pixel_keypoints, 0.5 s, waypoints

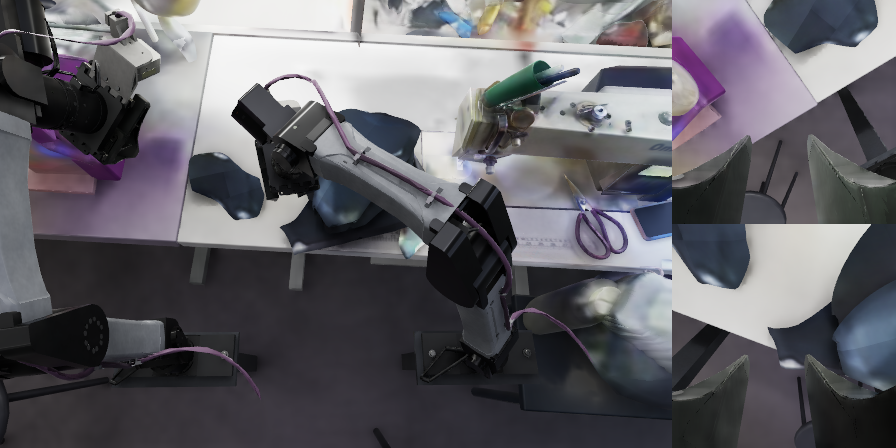R -91 -60 761, -24 6 97, 95 -19 25, 42. L -314 -124 610, 19 -11 98, 77 63 -7, 41. Camera 818, 0 -33 -94

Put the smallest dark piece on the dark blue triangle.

R423433520401449516438443517 L218357497305391497272350498
